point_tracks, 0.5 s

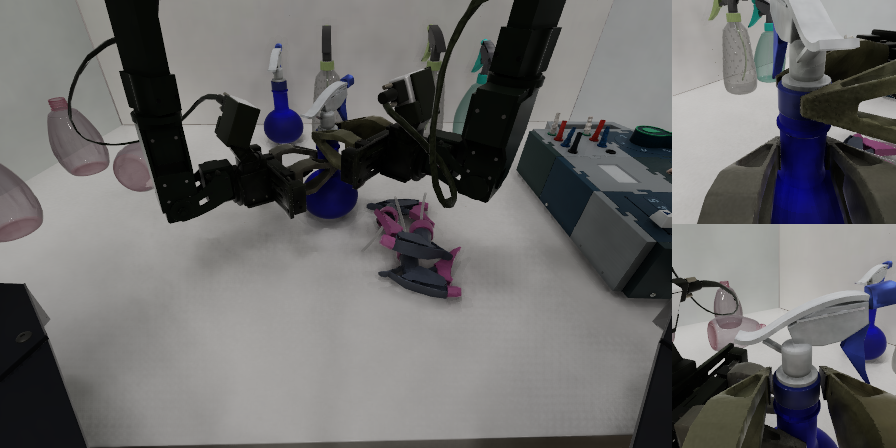R -10 -124 470, -77 -38 52, 64 -45 62, 33. L -11 -88 499, 84 -29 46, 55 49 -68, 27. Camera 310, -1 -80 -60
0: (404.7, 158.2, 0.407)
1: (316.1, 139.7, 0.453)
2: (341.1, 128.7, 0.486)
10: (250.9, 183.4, 0.444)
11: (337.6, 170.0, 0.483)
12: (320.4, 158.2, 0.515)

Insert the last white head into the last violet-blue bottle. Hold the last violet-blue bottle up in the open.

0: (403.8, 158.4, 0.409)
1: (311.3, 141.9, 0.450)
2: (344.3, 127.4, 0.493)
10: (250.2, 183.1, 0.444)
11: (331.5, 165.6, 0.493)
12: (324.2, 160.7, 0.506)
